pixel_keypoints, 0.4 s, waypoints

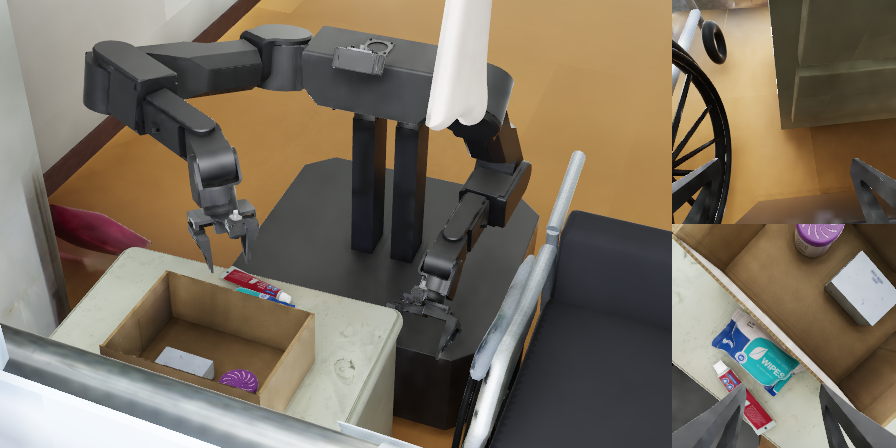R -177 62 1714, 11 93 34, -93 22 -29, 58. L 154 238 2040, -34 93 -15, -90 -27 35, 99. Base. Camera 1230, 0 -79 -61

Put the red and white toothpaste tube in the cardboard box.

R393440522426528525391552517 B500500500
